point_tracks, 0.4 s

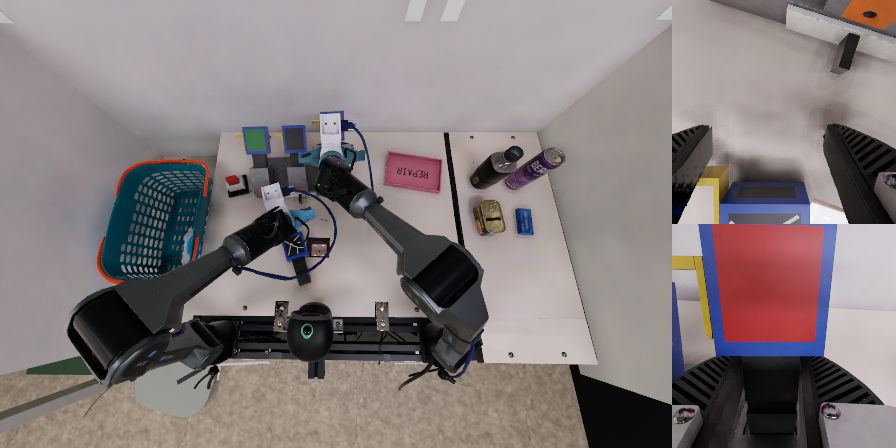R -7 -215 661, -3 -53 85, 100 -5 0, 36. L -142 -7 697, -10 -5 99, 95 -31 8, 79. Camera 698, -1 -28 -96
0: (334.3, 160.2, 0.559)
1: (323.4, 147.5, 0.660)
2: (343.3, 146.6, 0.661)
10: (283.0, 223.9, 0.577)
11: (304.1, 216.6, 0.700)
12: (271.7, 226.9, 0.693)

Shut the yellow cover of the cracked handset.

0: (335.1, 164.0, 0.570)
1: (330.5, 154.6, 0.677)
2: (337.5, 154.3, 0.677)
10: (285.6, 237.4, 0.571)
11: (306.5, 227.9, 0.694)
12: (273.4, 238.3, 0.686)
